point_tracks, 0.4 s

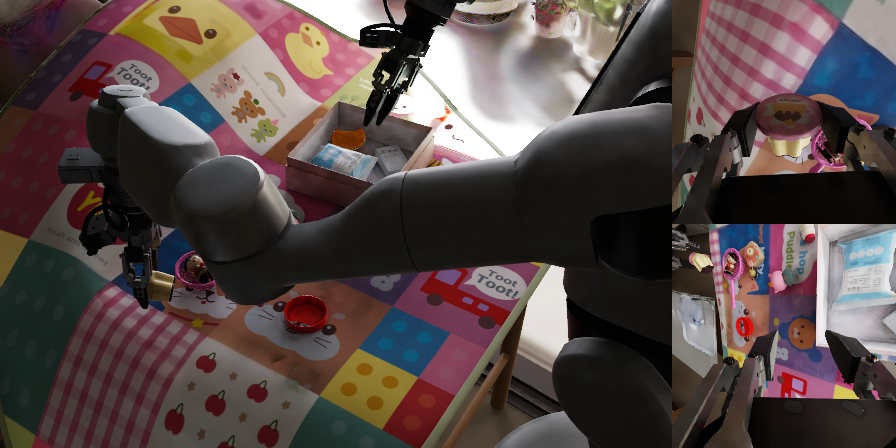R 61 -166 1360, -42 85 32, 42 -12 90, 50. L -276 96 1252, -5 75 66, 3 -66 75, 56. Camera 959, 0 -75 -66
0: (407.3, 50.8, 1.322)
1: (365.4, 120.1, 1.329)
2: (382.3, 119.4, 1.391)
10: (139.8, 228.6, 1.172)
11: (153.1, 271.4, 1.280)
12: (143.1, 308.5, 1.223)

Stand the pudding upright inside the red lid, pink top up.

0: (407.3, 50.8, 1.322)
1: (365.3, 120.1, 1.328)
2: (382.4, 119.4, 1.392)
10: (139.5, 224.7, 1.169)
11: (150.1, 277.1, 1.262)
12: (145.4, 294.4, 1.236)
